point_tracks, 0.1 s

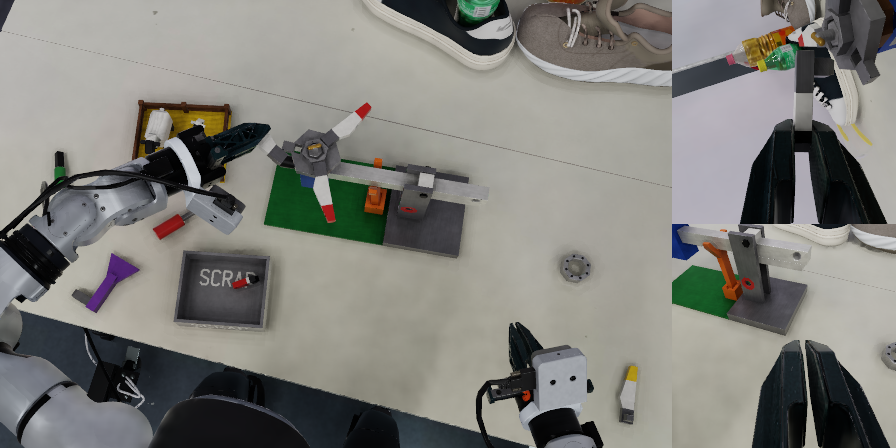R 205 122 797, -18 -77 61, 98 -18 7, 3. L -87 -104 803, 82 -42 40, -34 20 92, 8. Camera 947, 0 -29 -96
0: (557.5, 433.4, 0.724)
1: (507.5, 334.5, 0.797)
2: (527.3, 330.5, 0.798)
10: (163.6, 173.8, 0.756)
11: (257.0, 136.4, 0.816)
12: (262.9, 128.5, 0.791)

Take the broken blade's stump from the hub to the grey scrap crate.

0: (557.5, 433.5, 0.724)
1: (507.7, 334.4, 0.797)
2: (527.1, 330.5, 0.798)
10: (152.3, 181.0, 0.748)
11: (248.3, 156.7, 0.817)
12: (255.0, 152.8, 0.800)
